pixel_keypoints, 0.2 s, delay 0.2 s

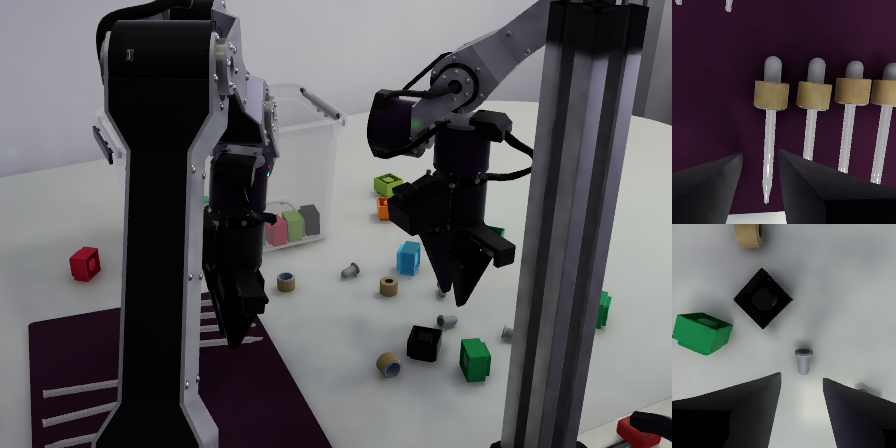R 130 71 890, 0 89 45, -49 -39 78, 28. L -111 115 855, -10 91 40, -35 -41 84, 24. Camera 518, 0 -89 -46

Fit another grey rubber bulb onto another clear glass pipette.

R623448500628609502604582498 L361476458357618464364648467
